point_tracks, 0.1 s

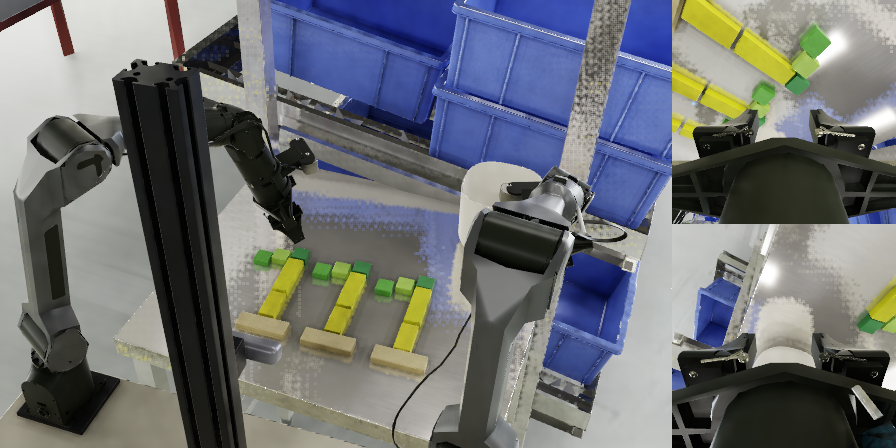R 294 65 1174, -1 46 89, -100 2 -2, 53. L -78 -2 1266, 33 65 69, -37 -58 72, 54. Camera 887, -1 -78 -62
0: (544.1, 230.8, 1.068)
1: (548.2, 265.1, 1.175)
2: (501.4, 266.2, 1.174)
10: (261.0, 173.2, 1.183)
11: (282.3, 210.2, 1.292)
12: (296.6, 235.9, 1.239)

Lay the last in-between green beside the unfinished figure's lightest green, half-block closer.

0: (544.2, 231.0, 1.068)
1: (548.5, 265.1, 1.175)
2: (501.2, 266.3, 1.174)
10: (214.9, 166.7, 1.203)
11: (230.5, 200.1, 1.318)
12: (257.7, 218.2, 1.276)
